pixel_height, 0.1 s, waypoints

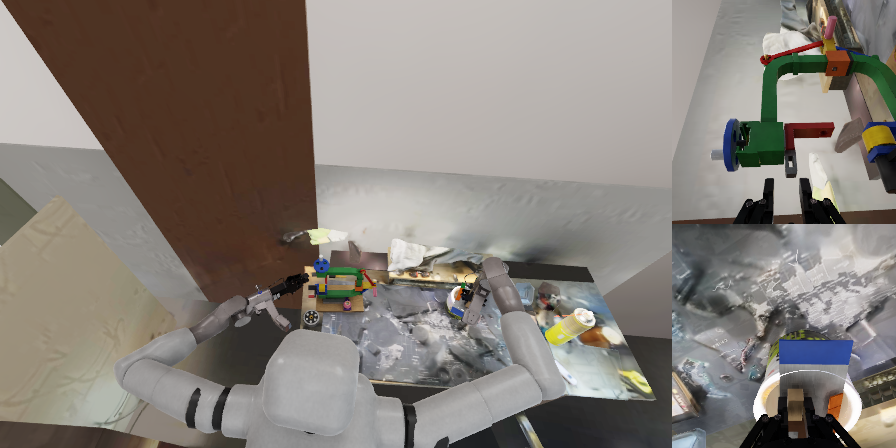R 535 1052 516, 10 99 11, -84 2 55, 14. L -94 982 575, 86 2 51, -2 100 -1, 23. Camera 1193, 2 76 65, 100 -2 0

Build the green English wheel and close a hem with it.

R471300162501500501486 L305278211500500500499
